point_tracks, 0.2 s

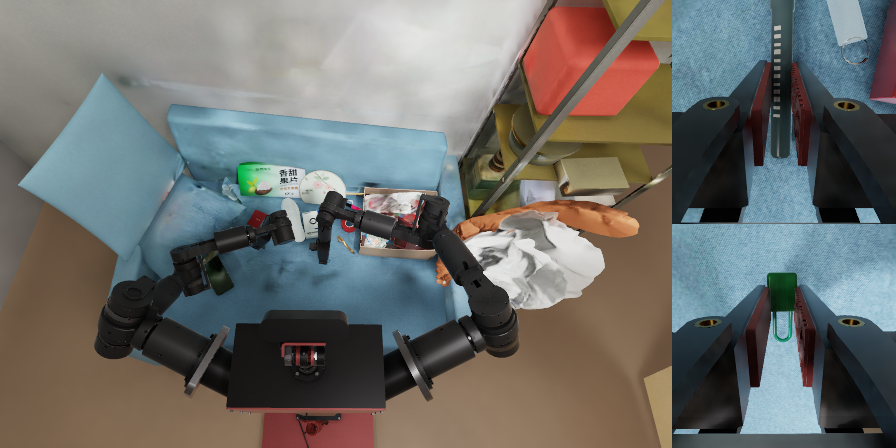R -47 141 1545, -4 43 90, 10 -90 43, 15. L -332 81 1593, -40 30 87, 25 -87 42, 12. Camera 1491, 2 -46 -89
0: (324.3, 248.3, 1.437)
1: (323.6, 263.7, 1.537)
2: (324.6, 255.6, 1.552)
10: (261.7, 235.7, 1.489)
11: (256.1, 240.4, 1.600)
12: (253.5, 247.3, 1.586)

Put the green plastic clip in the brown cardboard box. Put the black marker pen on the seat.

0: (324.8, 246.2, 1.425)
1: (323.9, 261.0, 1.527)
2: (325.2, 254.6, 1.539)
10: (262.6, 236.0, 1.482)
11: (256.8, 241.9, 1.590)
12: (255.1, 246.3, 1.582)
